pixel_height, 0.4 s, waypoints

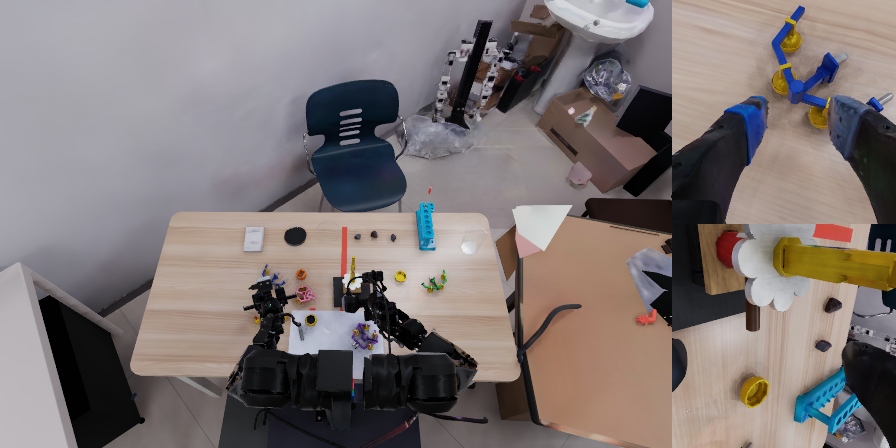R 78 1139 479, -20 67 71, -5 -73 68, 80. L -241 1199 505, -23 52 82, 96 0 27, 33. Camera 1249, -1 85 53, 100 2 0

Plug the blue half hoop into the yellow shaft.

R367287110500500500501 L268284045500501500499
